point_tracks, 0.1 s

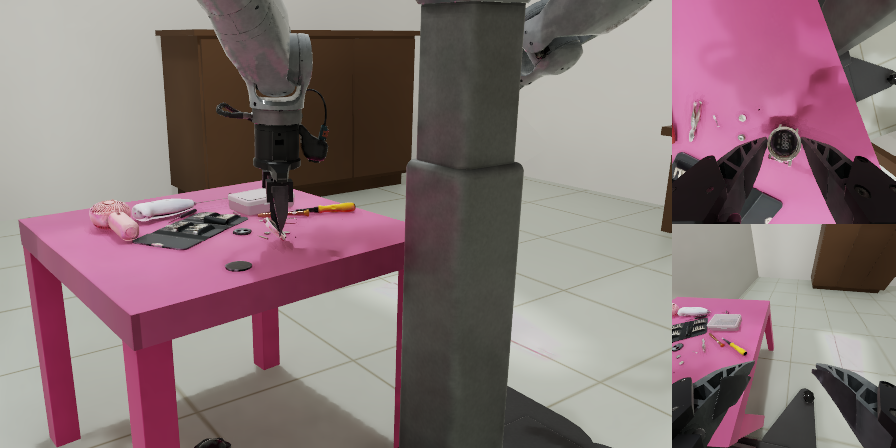R 201 -181 1202, -52 42 74, 75 -18 63, 79. L -95 -1 1039, -2 96 28, 18 27 -94, 41. Camera 323, 0 -96 -28
0: (490.4, 88.8, 1.113)
1: (427.2, 128.5, 1.171)
2: (461.7, 123.8, 1.233)
10: (276.0, 148.7, 1.006)
11: (278.2, 228.7, 1.010)
12: (274.6, 218.3, 1.068)

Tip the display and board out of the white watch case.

10: (269.3, 146.0, 1.000)
11: (256.2, 225.0, 1.004)
12: (257.0, 215.9, 1.056)
